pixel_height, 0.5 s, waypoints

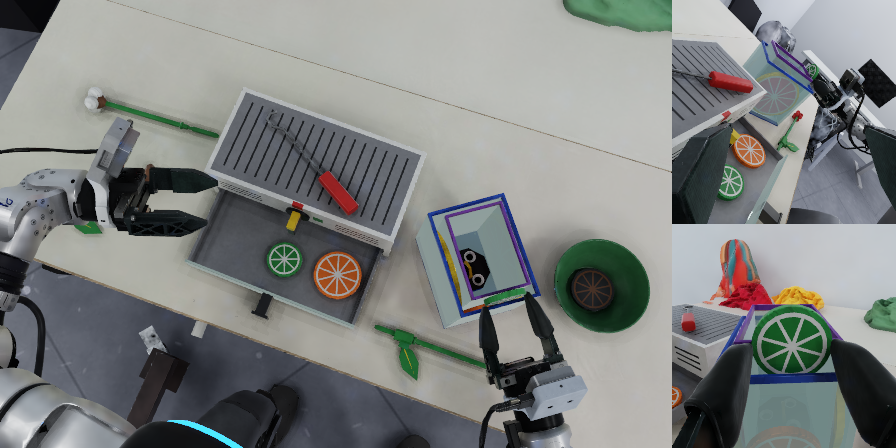R 188 690 94, -25 -16 95, 97 1 26, 45. L -145 656 204, 100 3 -2, 1 -64 -76, 75. Camera 827, 0 96 26, 100 0 0

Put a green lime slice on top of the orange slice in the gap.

R507308133501499501494 L202202171500500500501
